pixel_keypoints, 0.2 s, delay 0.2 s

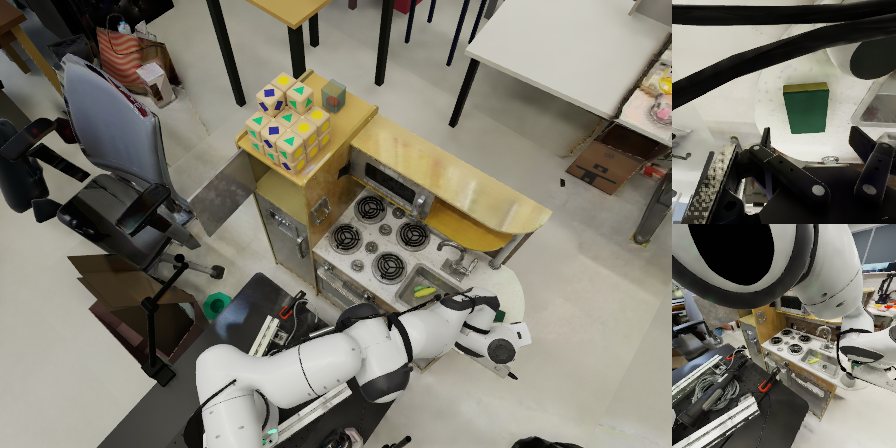R 538 343 1446, 31 4 95, -83 -47 29, 84. Camera 1515, 0 -46 -89

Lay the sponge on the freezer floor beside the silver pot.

R660665507671667508643642506
